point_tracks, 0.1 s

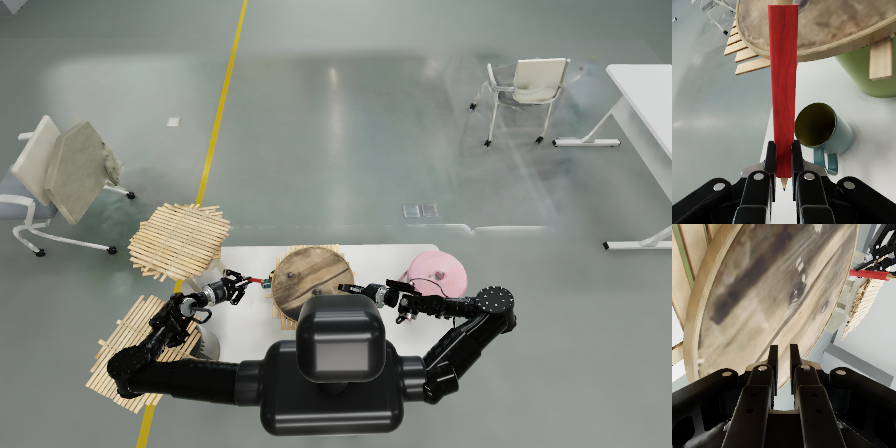R 23 223 1163, -76 -6 64, -59 -34 -73, 11. L -324 208 1224, 60 -19 77, 19 98 9, 13. Camera 1431, 2 -52 -85
0: (371.1, 294.4, 1.086)
1: (345.2, 288.5, 1.175)
2: (340.1, 286.7, 1.152)
10: (219.8, 291.6, 1.131)
11: (249.2, 284.6, 1.226)
12: (247.3, 276.0, 1.223)

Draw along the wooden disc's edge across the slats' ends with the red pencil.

0: (371.8, 295.8, 1.088)
1: (345.8, 288.8, 1.176)
2: (340.7, 286.8, 1.152)
10: (217.6, 291.8, 1.138)
11: (246.5, 285.3, 1.233)
12: (246.2, 280.0, 1.230)
